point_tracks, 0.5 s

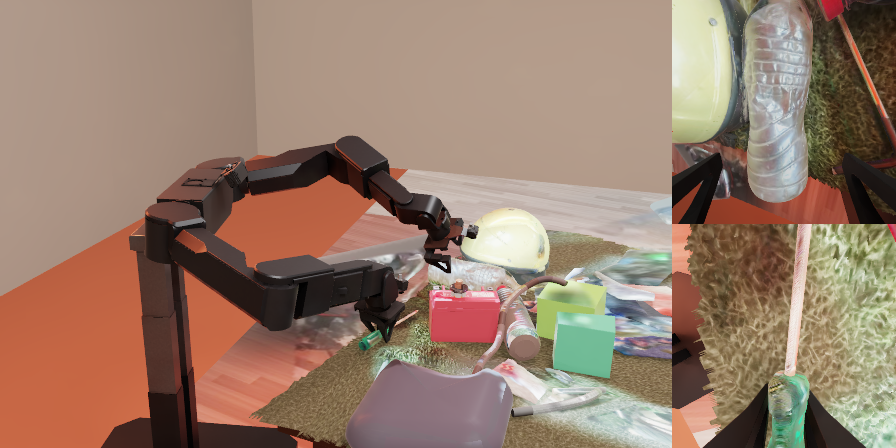R 109 261 1729, 12 86 50, 79 22 -58, 24. L 306 84 1945, 45 69 57, -37 73 -58, 95. Base. Camera 853, 0 -94 -34
0: (378.0, 294.0, 1.670)
1: (375.1, 332.9, 1.742)
2: (390.4, 338.7, 1.717)
10: (435.7, 224.6, 1.876)
11: (446.3, 272.7, 1.911)
12: (458.7, 239.9, 1.978)
base: (0.000, 0.000, 0.000)

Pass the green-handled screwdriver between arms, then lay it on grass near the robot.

0: (378.6, 294.3, 1.669)
1: (373.5, 332.4, 1.745)
2: (393.2, 339.9, 1.712)
10: (436.7, 223.9, 1.878)
11: (447.3, 271.9, 1.914)
12: (459.4, 238.4, 1.981)
base: (0.000, 0.000, -0.001)
